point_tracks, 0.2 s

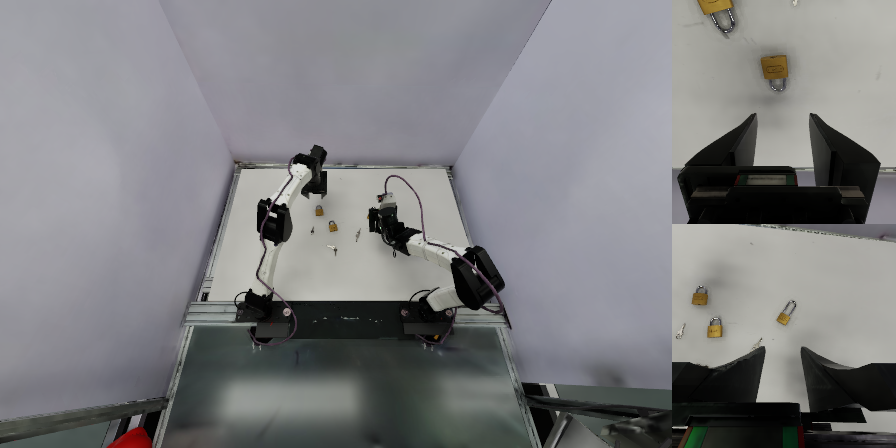R 177 -14 1032, -11 -45 89, 99 -11 7, 55. L -92 -126 1095, 0 19 98, -100 0 0, 55. Camera 992, 1 -52 -86
0: (387.0, 234.7, 0.926)
1: (369.7, 221.6, 1.030)
2: (387.4, 219.7, 1.035)
10: (312.8, 186.1, 0.977)
11: (306.7, 195.4, 1.095)
12: (323.6, 195.4, 1.095)

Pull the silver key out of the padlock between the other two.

0: (392.2, 238.6, 0.920)
1: (372.9, 227.2, 1.025)
2: (390.5, 224.2, 1.032)
10: (312.9, 186.3, 0.980)
11: (306.6, 195.9, 1.098)
12: (323.8, 195.9, 1.098)
